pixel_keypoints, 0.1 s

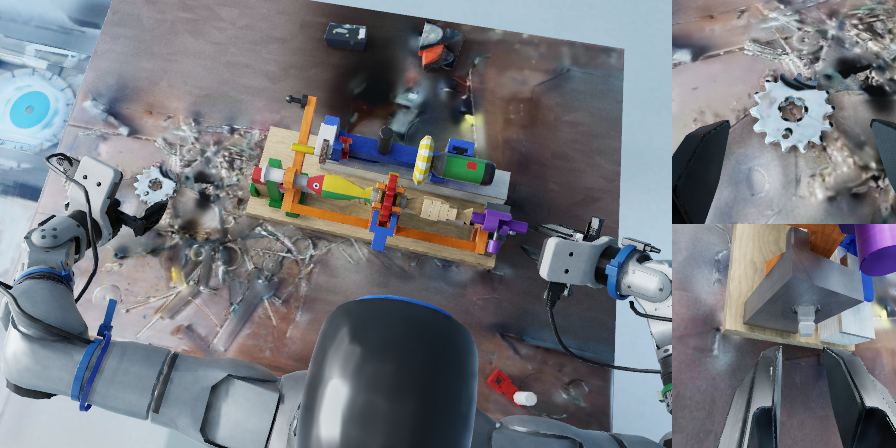R 256 20 818, -62 -27 73, 18 -96 -20, 23. L -275 -44 869, 38 -47 80, 89 44 -16, 78. Camera 859, 0 -31 -95

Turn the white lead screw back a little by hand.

R783565497692541497699499497 L239524496329486502265442501
